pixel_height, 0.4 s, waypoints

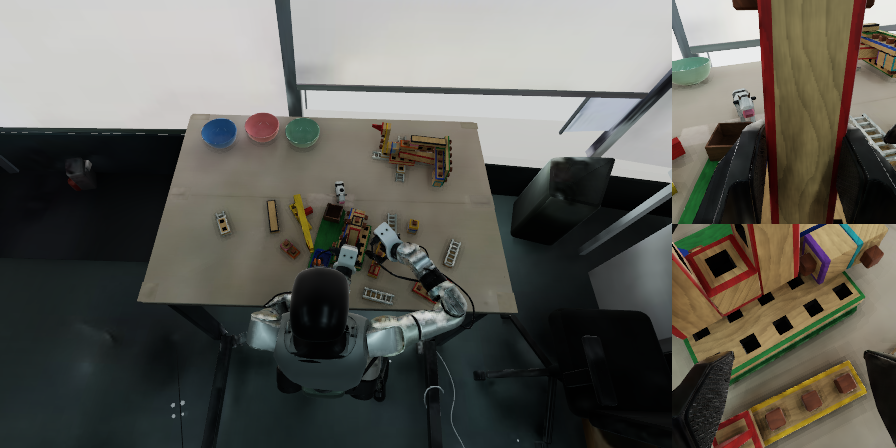R 145 1056 502, -50 69 52, 72 0 69, 74. L 71 995 496, 24 2 97, 97 5 -24, 31. Camera 1139, 2 88 48, 100 -2 0

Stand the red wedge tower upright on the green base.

R378246082499502499501 L352241137499501496469
